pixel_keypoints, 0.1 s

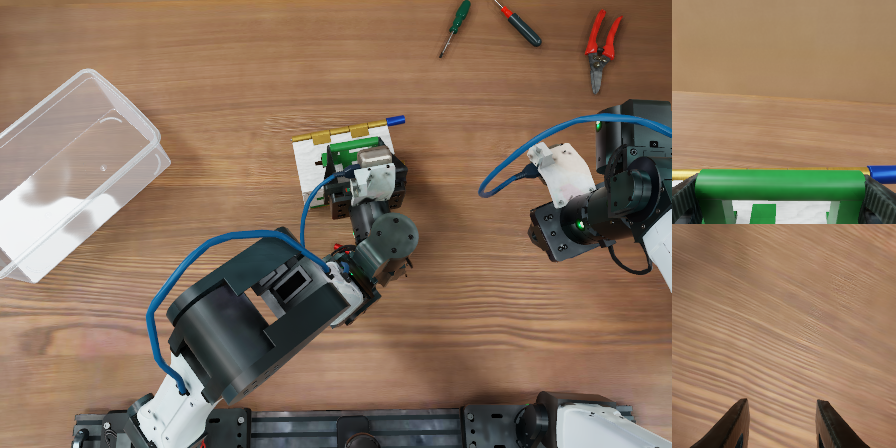R 278 9 669, -7 15 99, 92 -36 13, 32. L 28 -106 737, -20 -92 34, 98 -18 8, 70. Camera 786, 0 -31 -95

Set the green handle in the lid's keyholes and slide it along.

R763488500691522500728499501 L537504501547384500491399502
